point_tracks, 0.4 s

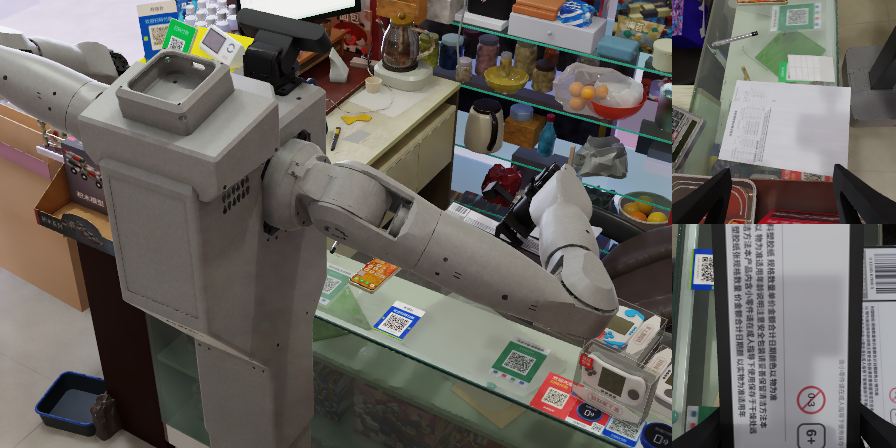R 375 35 2083, -42 57 71, 51 -50 70, 58. L -413 -227 2307, 64 73 23, -48 62 -63, 62. Base. Head 0 55. Camera 1466, 0 -82 -58
0: (532.3, 208.5, 1.998)
1: (495.3, 248.4, 2.056)
2: (508.6, 230.8, 2.111)
10: (137.8, 96.6, 2.279)
11: (161.1, 142.5, 2.282)
12: (180.3, 124.4, 2.333)
base: (0.000, 0.000, 0.000)
head: (0.000, 0.958)

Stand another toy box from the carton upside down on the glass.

0: (533.1, 222.3, 2.018)
1: (506.1, 261.3, 2.088)
2: (512.5, 252.7, 2.114)
10: (110.2, 90.3, 2.302)
11: (126.9, 138.8, 2.331)
12: (146.6, 120.6, 2.380)
